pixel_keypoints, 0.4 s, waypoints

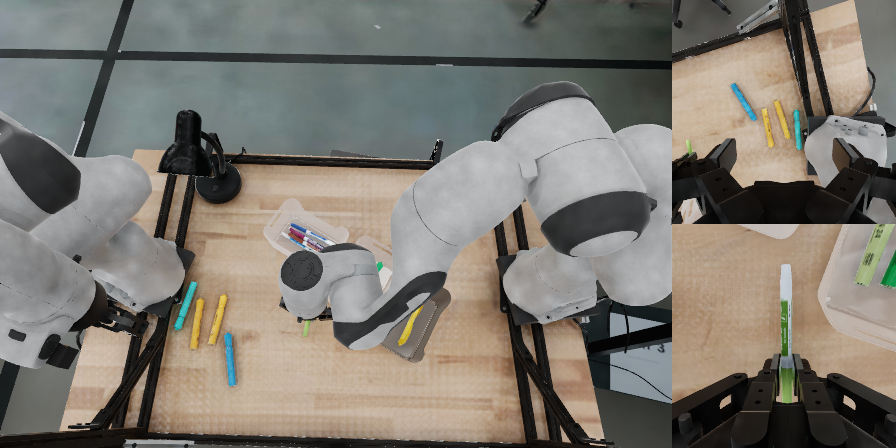R -63 213 978, -2 42 91, 97 21 -8, 11. L -360 159 679, -2 42 91, -95 -29 11, 85. Camera 1043, 2 -42 -91

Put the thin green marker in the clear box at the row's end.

R464585448463609452472608456 L242618500253630500310660500
